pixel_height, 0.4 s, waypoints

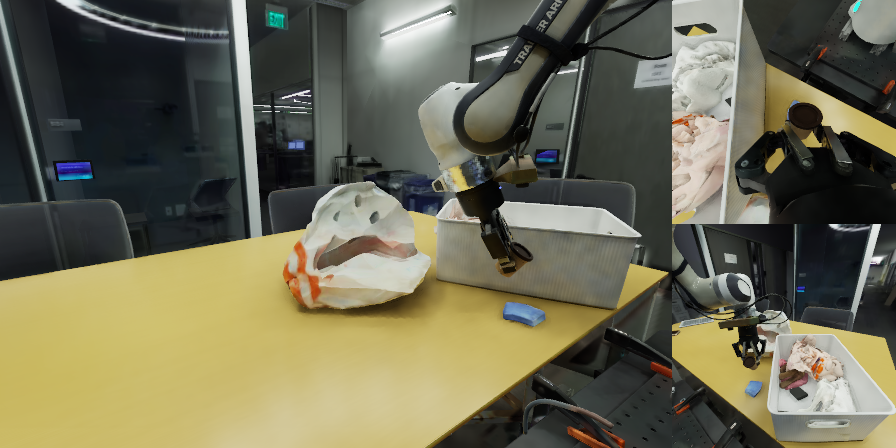R 327 232 591, 44 90 -9, -43 12 -90, 40. Camera 341, 0 25 97, 100 1 0

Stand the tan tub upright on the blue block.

R521276086474481458460
